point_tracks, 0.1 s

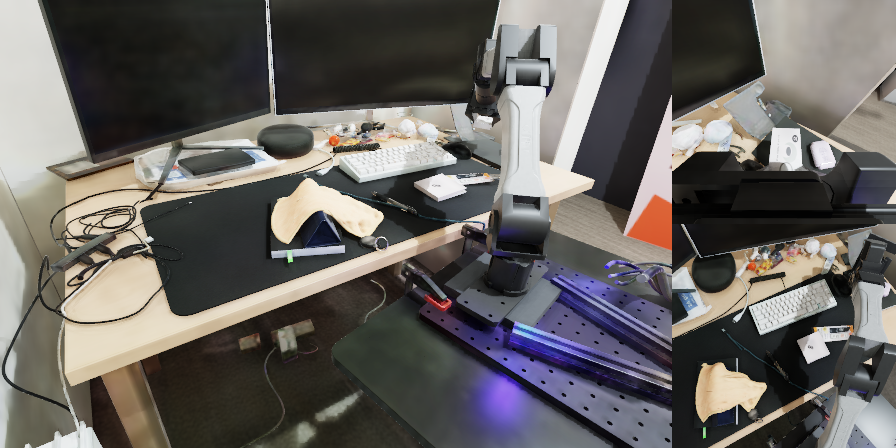R 431 -297 1117, 38 11 92, 88 26 -39, 45. Camera 410, 1 -86 -50
0: (482.4, 106.3, 1.007)
1: (472.0, 120.7, 1.130)
2: (494.9, 124.2, 1.105)

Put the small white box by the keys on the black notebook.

0: (489.6, 115.7, 1.039)
1: (484.4, 132.0, 1.154)
2: (491.4, 132.9, 1.147)
